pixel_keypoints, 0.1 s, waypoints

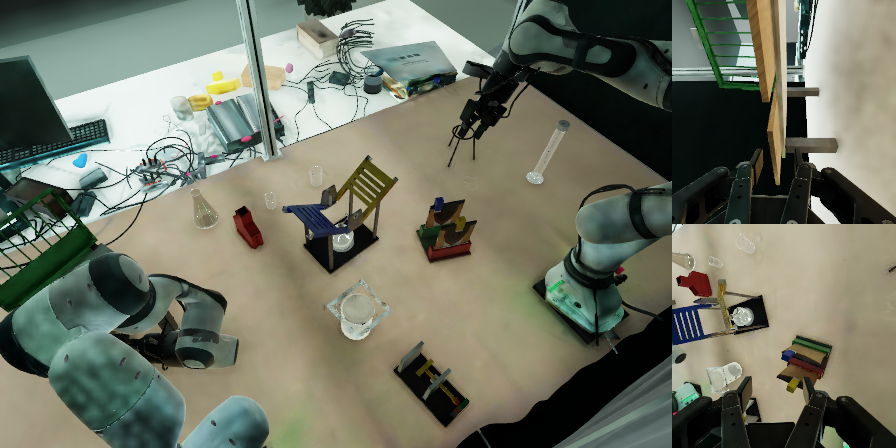R 367 -244 1154, -36 71 60, 82 -7 57, 61. L -607 317 1084, -100 -2 1, 0 60 80, 41. Camera 1154, 0 -60 -80

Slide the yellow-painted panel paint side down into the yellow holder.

R658309501622367498643369503 L313685497271688494261677500
